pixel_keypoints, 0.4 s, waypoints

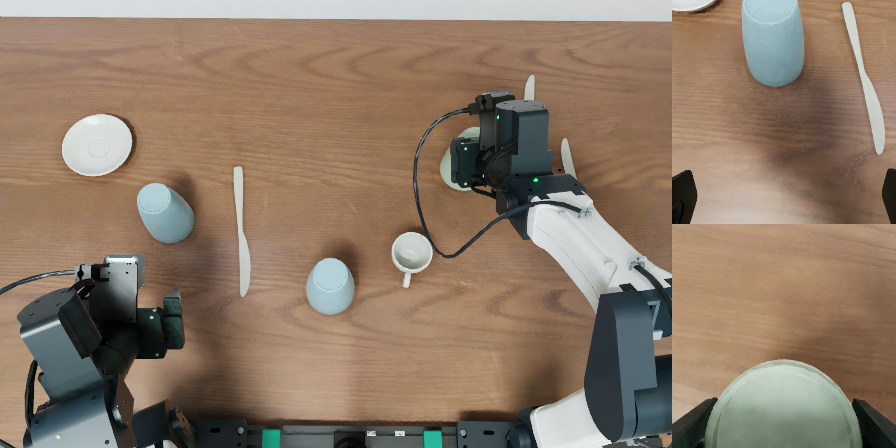R 216 -120 887, -10 -38 92, 99 -12 6, 64. L -256 97 746, -1 -40 92, 100 0 1, 90. Camera 899, 1 -34 -94

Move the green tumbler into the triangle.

R570358498520346493565324499 L274692500350610500263610500
